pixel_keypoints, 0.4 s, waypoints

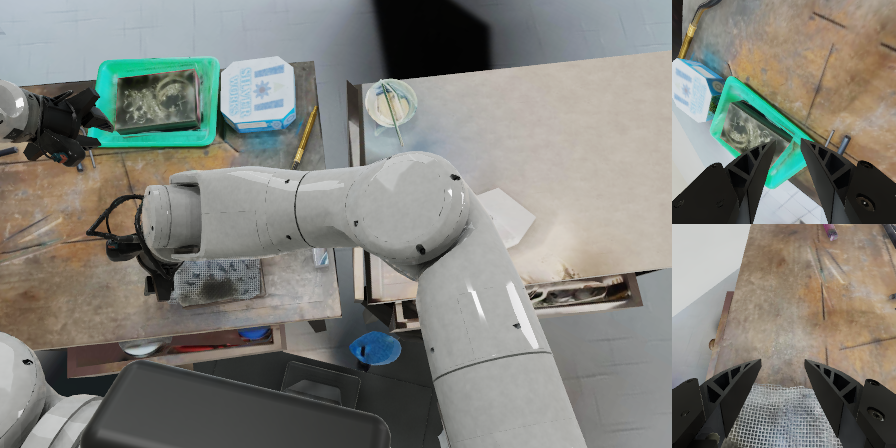R -304 69 829, -49 31 81, -16 -95 27, 54. L -398 -151 838, 23 -1 97, -76 62 18, 39. Camera 874, 0 -27 -96

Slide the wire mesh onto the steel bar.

R349533518333583521331540513 L210347500254385500279348499
